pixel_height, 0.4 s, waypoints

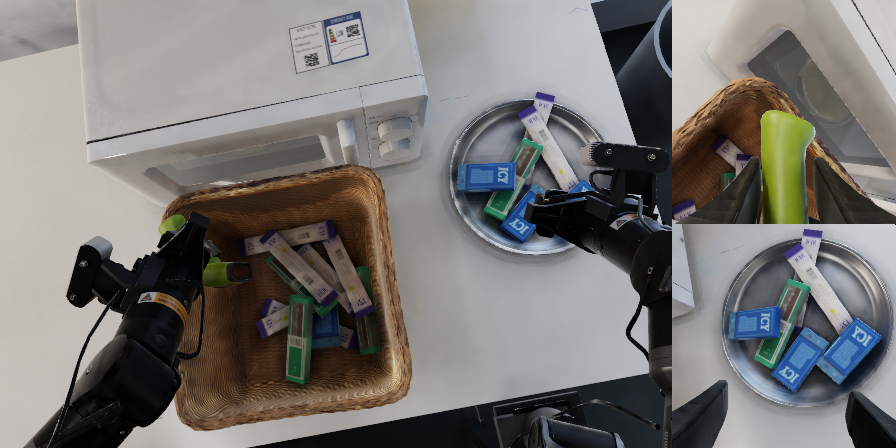R 225 699 162, -11 88 45, 97 20 -14, 74. L -240 633 115, -8 74 67, 52 -54 66, 31. Camera 889, -10 97 21, 100 10 0

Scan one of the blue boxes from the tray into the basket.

R582201116483529499501 L186243257500500500469
